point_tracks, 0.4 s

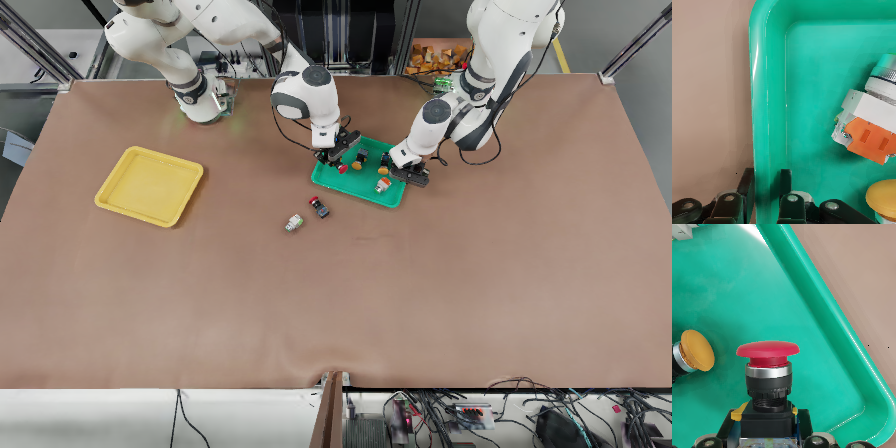R -7 -229 1000, 11 38 92, -76 63 -16, 37. L 253 -165 1023, 1 34 94, -94 -33 13, 16. Camera 939, -2 -34 -94
0: (329.5, 137.7, 0.889)
1: (340.1, 155.2, 1.004)
2: (328.0, 164.6, 0.995)
10: (413.1, 160.9, 0.910)
11: (400.2, 177.3, 1.026)
12: (409.7, 180.4, 1.021)

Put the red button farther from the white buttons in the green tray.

0: (331.0, 144.4, 0.921)
1: (337.4, 163.7, 1.033)
2: (333.2, 166.9, 1.030)
10: (413.8, 159.8, 0.913)
11: (403.0, 176.8, 1.027)
12: (408.3, 178.6, 1.025)
